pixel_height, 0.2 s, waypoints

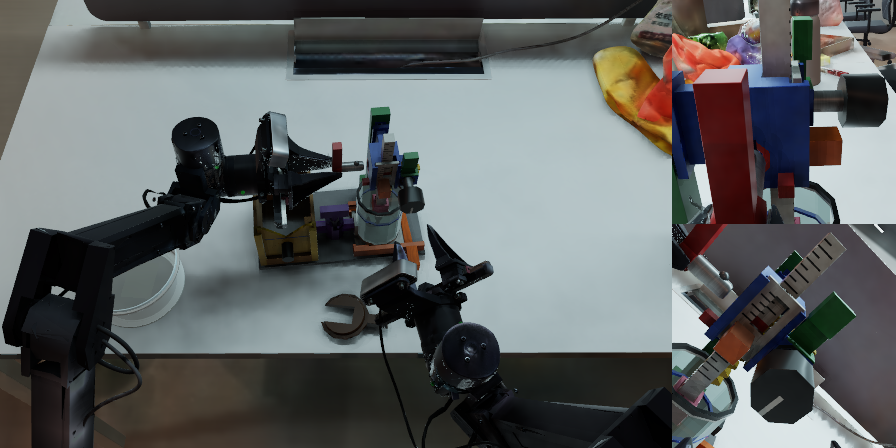R 101 684 381, -19 -2 98, 74 -66 13, 49. L -9 682 498, 99 2 10, 10 4 -99, 18. Camera 852, 0 86 51, 100 0 0

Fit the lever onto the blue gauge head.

R420242171501503501501 L332170166498499500482
